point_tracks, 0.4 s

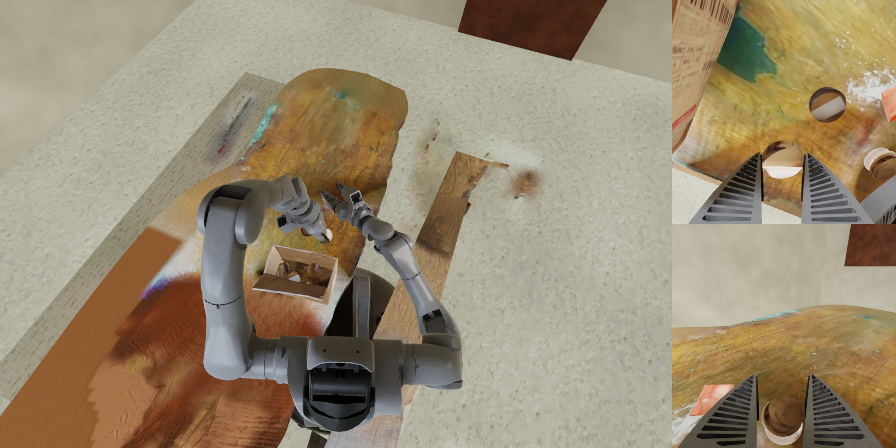R -20 -125 1458, -49 -50 71, 85 -45 27, 57. L -39 35 1366, 26 35 90, -25 -88 41, 47. Camera 1259, 1 -51 -86
0: (347.4, 204.9, 1.373)
1: (321.5, 194.2, 1.448)
2: (339.4, 185.2, 1.469)
10: (313.7, 221.9, 1.258)
11: (322.3, 225.6, 1.380)
12: (327.0, 243.1, 1.352)

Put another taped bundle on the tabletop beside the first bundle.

0: (347.4, 204.9, 1.372)
1: (321.5, 194.2, 1.448)
2: (339.3, 185.2, 1.468)
10: (312.5, 222.1, 1.259)
11: (321.2, 226.0, 1.381)
12: (325.8, 243.0, 1.354)
